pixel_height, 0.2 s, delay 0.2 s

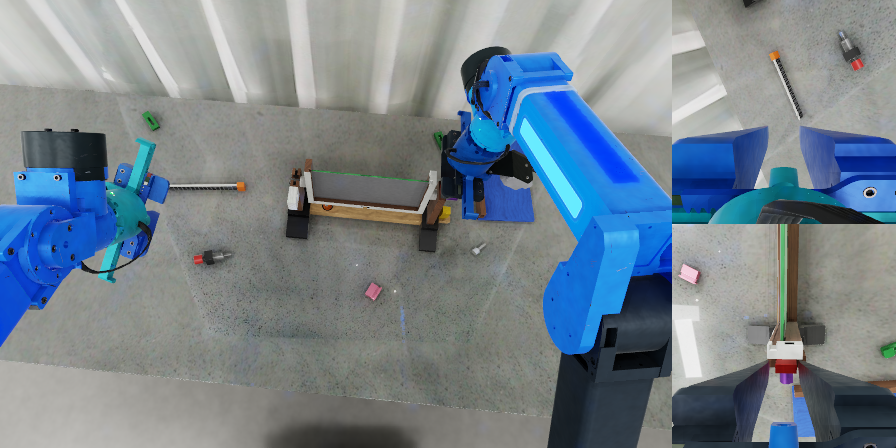R 172 607 315, -14 99 0, 10 1 99, 26. L -238 517 242, 2 84 54, -38 50 -78, 26. Camera 750, 0 92 38, 100 0 0

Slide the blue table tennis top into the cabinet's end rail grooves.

R448184153501500500499 L157205233500500500499
